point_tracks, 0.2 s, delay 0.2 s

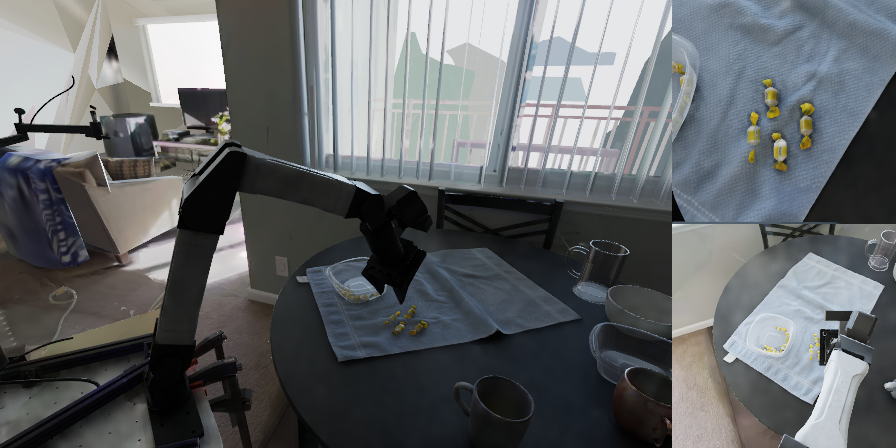R 116 151 741, 38 62 69, 73 26 -63, 49. Camera 587, 0 -92 -40
0: (373.6, 264.6, 0.658)
1: (377.5, 288.7, 0.763)
2: (404.5, 301.5, 0.719)

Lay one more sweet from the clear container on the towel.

0: (370.5, 264.5, 0.655)
1: (372.0, 288.9, 0.760)
2: (399.2, 302.0, 0.719)
